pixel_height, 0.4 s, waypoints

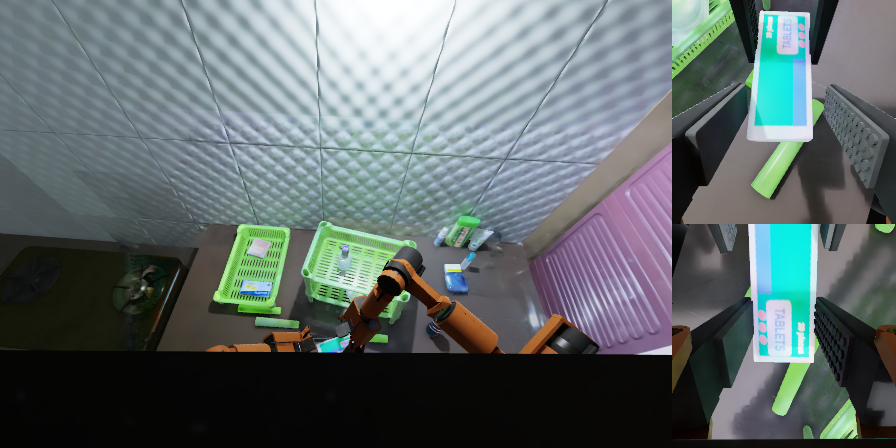R 25 821 200, -25 96 -9, -33 1 94, 38. L -23 816 180, 60 77 22, 34 0 -94, 51. Base. Camera 944, 0 81 59, 100 0 0

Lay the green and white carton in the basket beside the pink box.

R344343123500500500497 L328348124501500500495
